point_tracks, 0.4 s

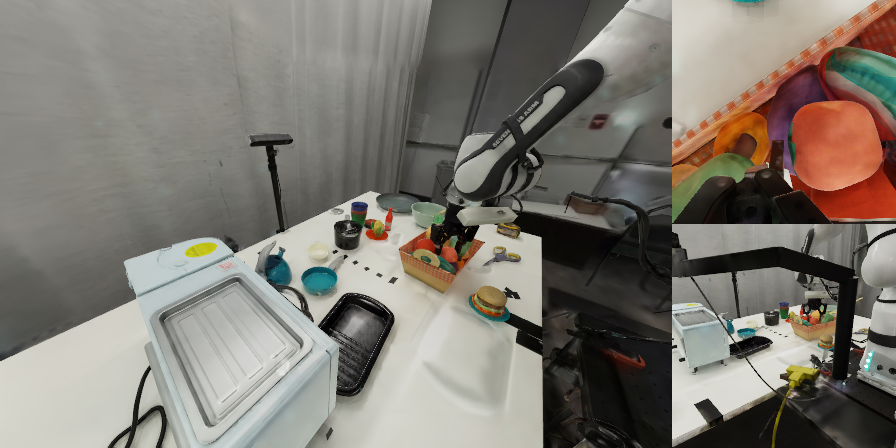R 354 86 688, -2 88 47, -99 6 -14, 64. Camera 500, 2 -88 -47
0: (458.2, 217.2, 0.631)
1: (459.6, 250.2, 0.694)
2: (435.4, 252.2, 0.682)

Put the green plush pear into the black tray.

0: (465.5, 201.0, 0.616)
1: (466.7, 236.2, 0.678)
2: (441.2, 238.1, 0.666)
